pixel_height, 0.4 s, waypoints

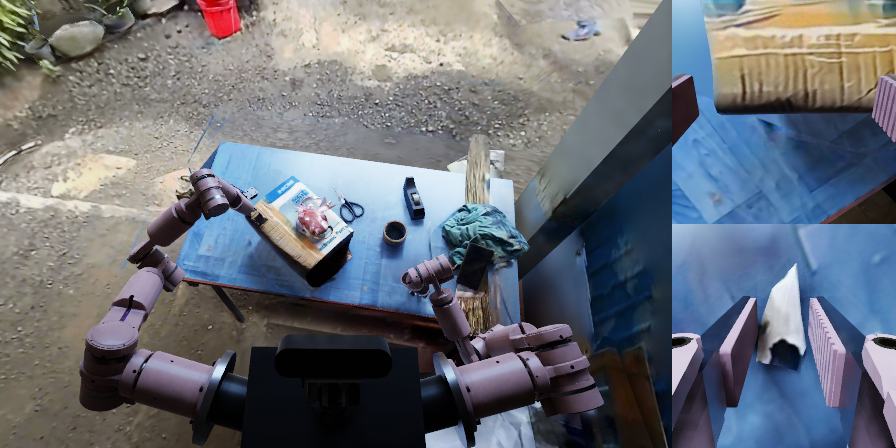R 269 1250 467, 20 94 28, 81 0 -59, 26. L -247 1052 643, 19 94 30, 69 9 -72, 80. Camera 1269, 0 87 50, 100 0 0

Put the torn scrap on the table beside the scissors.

R416287028501498500497 L256212217500500500501
